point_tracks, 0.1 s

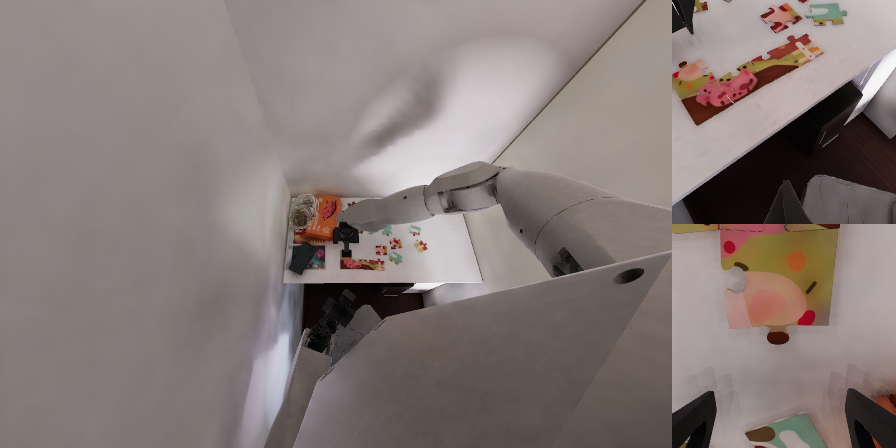R 45 82 1017, 2 44 90, -100 0 2, 68. L 46 276 807, 47 -28 84, 79 55 -26, 0. Base. Head -38 65. Camera 983, 0 -44 -90
0: (346.3, 230.8, 0.909)
1: (355.0, 241.3, 1.016)
2: (336.3, 241.3, 1.018)
10: (332.8, 318.6, 0.707)
11: (350.5, 299.5, 0.804)
12: (346.2, 296.1, 0.809)
base: (0.000, 0.000, 0.000)
head: (-0.668, 1.130)

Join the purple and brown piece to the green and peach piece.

0: (346.3, 230.9, 0.909)
1: (355.1, 241.3, 1.016)
2: (336.3, 241.4, 1.018)
10: (332.8, 318.6, 0.707)
11: (350.5, 299.5, 0.804)
12: (346.2, 296.1, 0.810)
base: (0.008, -0.007, 0.000)
head: (-0.668, 1.127)
